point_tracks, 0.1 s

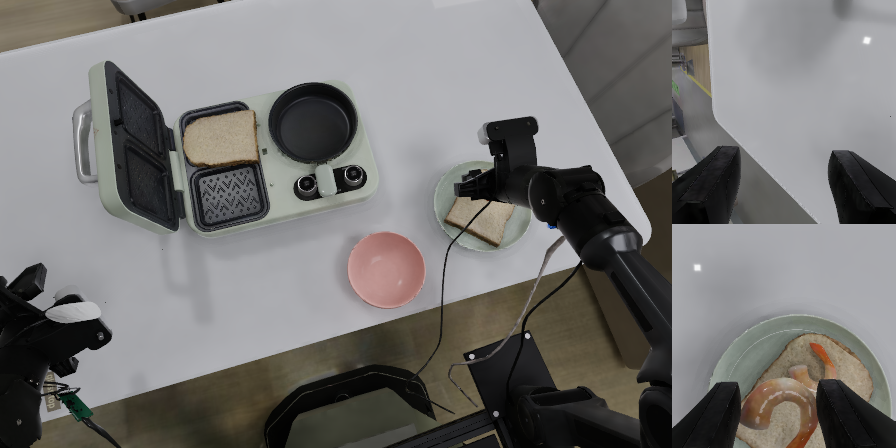R 247 -76 707, -9 -19 98, 99 -15 6, 41. L -383 91 569, -29 -49 82, 22 80 55, 49. Camera 763, -1 -31 -95
0: (522.4, 185.3, 0.589)
1: (467.4, 181.1, 0.705)
2: (503.0, 175.6, 0.708)
10: (20.7, 359.9, 0.471)
11: (64.1, 310.2, 0.588)
12: (33.6, 273.6, 0.550)

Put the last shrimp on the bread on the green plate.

0: (524.4, 195.1, 0.608)
1: (472.7, 190.7, 0.725)
2: (506.9, 186.5, 0.728)
10: (20.8, 359.9, 0.470)
11: (64.3, 310.4, 0.588)
12: (33.5, 273.3, 0.550)
